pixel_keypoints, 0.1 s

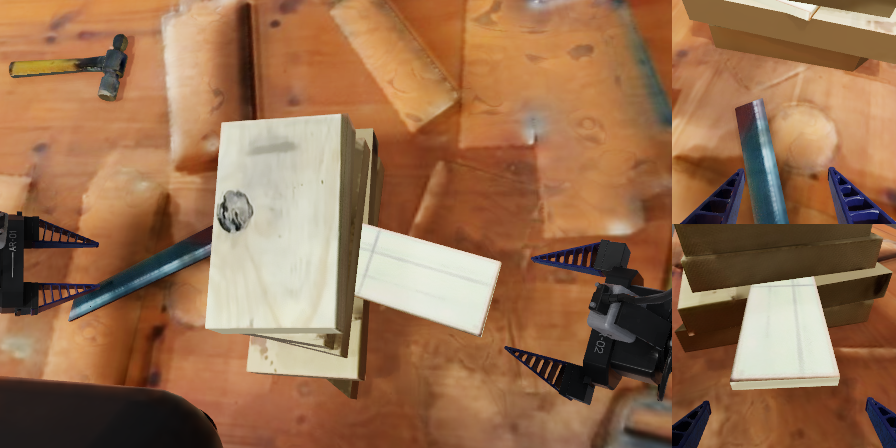R 209 88 744, -79 -16 59, 33 -92 20, 102. L -312 52 867, 91 2 42, 16 91 -38, 56. Camera 891, -22 -28 -94

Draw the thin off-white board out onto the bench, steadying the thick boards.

R804661500673703499705540501 L165517430273576441277493439
